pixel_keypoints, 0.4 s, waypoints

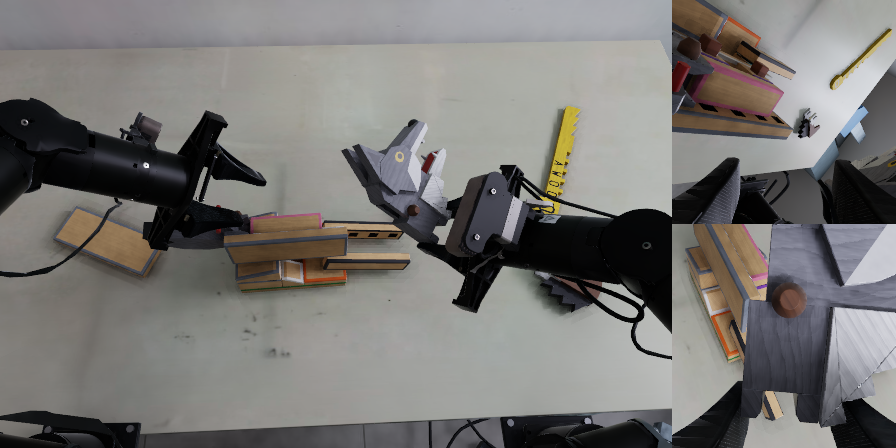R 119 7 570, -63 -8 77, 38 -90 22, 42. L -110 -31 564, 73 17 66, 50 -79 -35, 53. Camera 717, 2 -44 -90

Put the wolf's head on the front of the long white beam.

R699527507600520513606496497 L325415479447410447417474488
